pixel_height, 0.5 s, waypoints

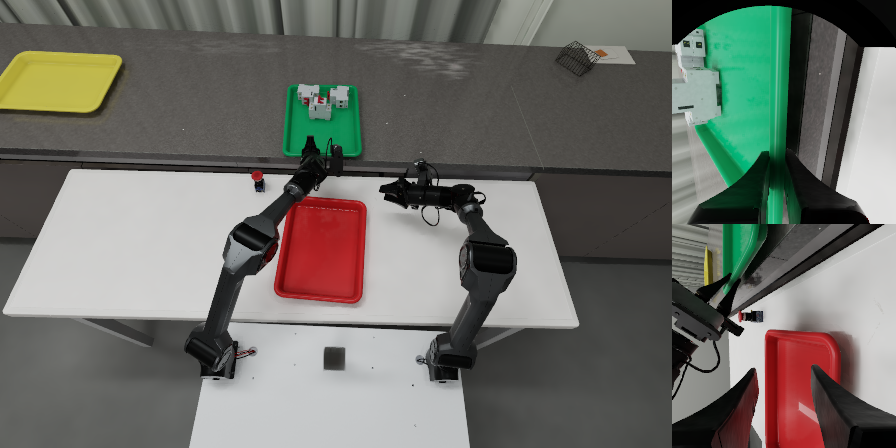R 169 864 586, -82 45 36, 48 88 -1, 39. L -57 872 733, -2 60 80, 1 80 -60, 12. Camera 1001, 2 87 48, 100 -2 0

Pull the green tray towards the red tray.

R387193137500500500499 L311175125502501501488
